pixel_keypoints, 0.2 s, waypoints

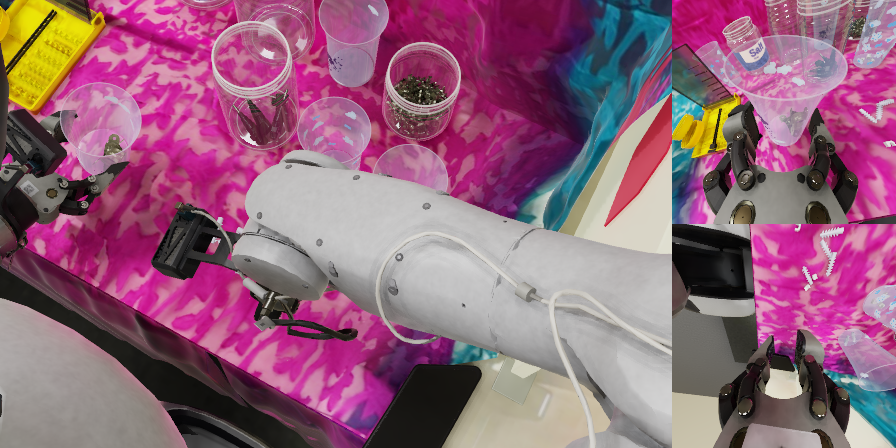R -61 73 827, -15 30 94, 37 -87 33, 28. L -287 -96 919, 58 -63 51, 72 70 4, 69. Camera 946, 0 -32 -95

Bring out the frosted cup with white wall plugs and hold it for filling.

R505611512489680511509615511 L226414529316348521287314533
